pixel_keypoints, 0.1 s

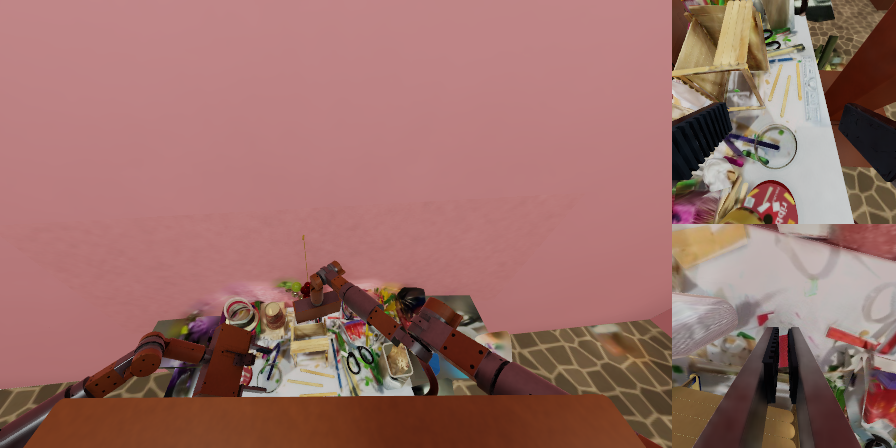R -69 365 870, -4 69 72, 95 -19 23, 7. L -205 411 644, 70 51 49, 5 65 -75, 88. Base. Camera 871, 1 -75 -66

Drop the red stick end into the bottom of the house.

R483621496480641501483639498 L388703500424748505432688495 B500500501
